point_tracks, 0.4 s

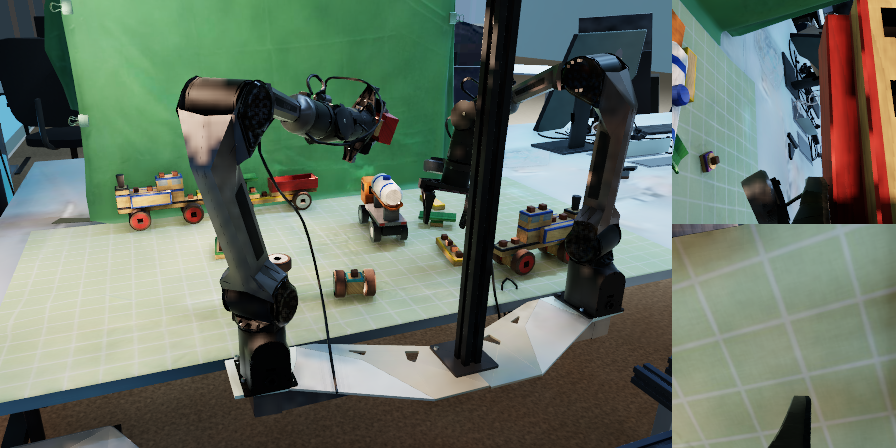R 233 -11 1159, -17 94 31, 98 15 10, 74. L 75 -198 1069, 42 -18 89, 31 -89 -33, 52. Camera 499, 0 -93 -36
0: (458.9, 164.3, 1.122)
1: (424.1, 215.7, 1.154)
2: (466.5, 222.2, 1.164)
10: (349.8, 124.3, 0.962)
11: (380.5, 105.6, 1.057)
12: (368.3, 140.4, 1.081)

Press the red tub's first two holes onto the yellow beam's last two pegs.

0: (461.6, 147.3, 1.093)
1: (414.7, 192.0, 1.117)
2: (455.8, 209.8, 1.125)
10: (349.8, 139.5, 0.939)
11: (380.1, 115.8, 1.030)
12: (376.3, 147.2, 1.050)
